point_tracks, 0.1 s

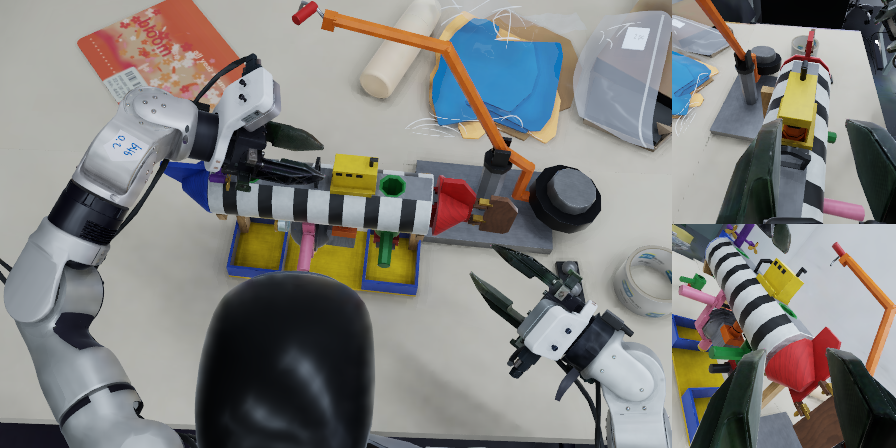R 156 44 736, -75 -61 28, 55 -80 -25, 32. L -22 -67 748, 92 17 35, 6 83 -55, 35. Camera 893, 0 -50 -87
0: (586.9, 343.0, 0.703)
1: (473.0, 286.1, 0.743)
2: (503.5, 246.7, 0.730)
10: (201.4, 135.7, 0.706)
11: (316.5, 180.9, 0.733)
12: (314.0, 139.6, 0.764)

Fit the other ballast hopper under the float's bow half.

0: (587.0, 342.9, 0.703)
1: (472.7, 286.6, 0.743)
2: (503.6, 246.5, 0.730)
10: (191.8, 164.8, 0.699)
11: (315.0, 190.1, 0.720)
12: (305.9, 150.1, 0.753)
